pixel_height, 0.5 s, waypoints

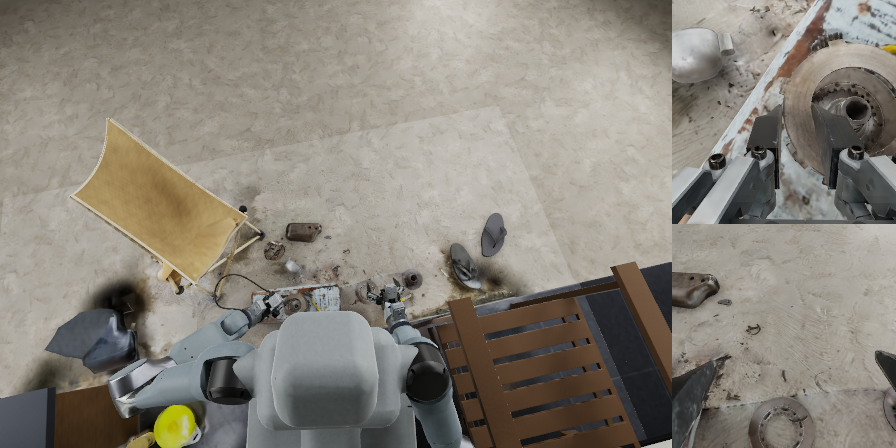R 175 1366 221, -17 62 77, 98 3 19, 101. L -200 1489 164, 51 76 39, 61 0 -79, 20. Camera 1612, 0 95 31, 100 0 0

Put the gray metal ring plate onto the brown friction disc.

L290300087500500500513
